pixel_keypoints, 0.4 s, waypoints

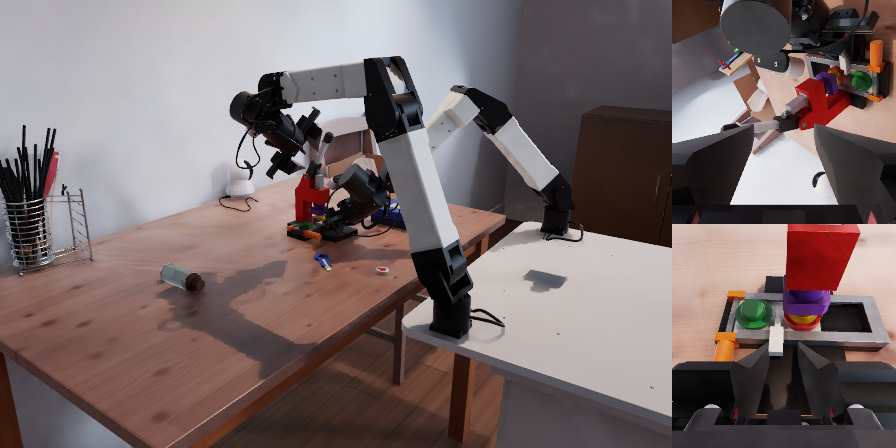R -19 6 1428, -62 38 69, 64 -26 72, 26. L -59 -144 1249, 36 27 89, -60 80 0, 44. Camera 502, 1 -94 -33

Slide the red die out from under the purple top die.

R532467515492498512506491515 L449367500463420500483381500
